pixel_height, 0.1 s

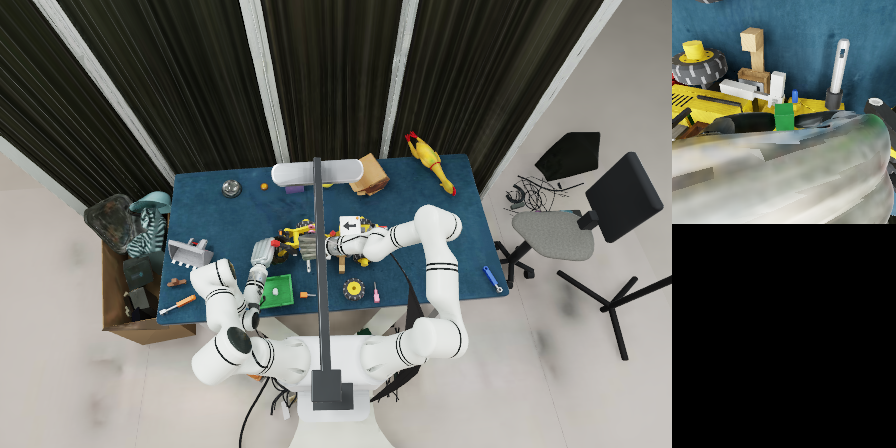R -57 1229 532, 23 93 27, -97 25 -3, 15, tips -5 93 116, -20 109 146, -18 82 83, -33 77 73, -53 77 67. L -178 1301 555, 72 63 31, -26 -16 95, 8, tips -6 99 128, 14 107 155, 19 77 104, 39 77 99, 54 76 80. Camera 1356, 0 89 45, 100 0 0

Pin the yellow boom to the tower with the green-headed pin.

R320250125499500500485t500500501i500500500 L287251054500500500492r500500500
